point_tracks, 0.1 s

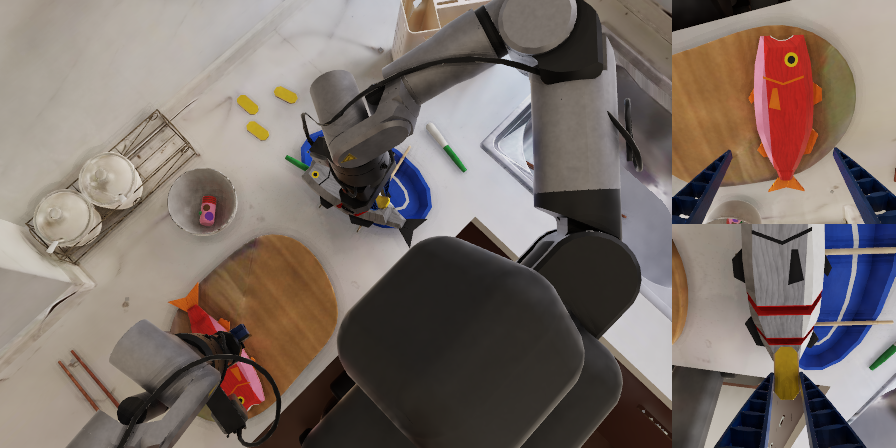R 79 -44 972, 22 34 92, 53 -83 18, 25. L -208 227 916, 0 21 98, -83 54 -11, 99. Camera 1240, 0 -21 -98
0: (368.8, 171.4, 0.862)
1: (373.3, 209.9, 0.968)
2: (386.0, 189.5, 0.976)
10: (196.1, 360.0, 0.798)
11: (183.9, 377.2, 0.909)
12: (243.7, 337.2, 0.923)

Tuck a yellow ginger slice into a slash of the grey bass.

0: (368.2, 172.4, 0.866)
1: (373.7, 209.1, 0.973)
2: (384.5, 191.8, 0.979)
10: (196.1, 360.0, 0.798)
11: (183.9, 377.2, 0.909)
12: (243.6, 337.2, 0.923)
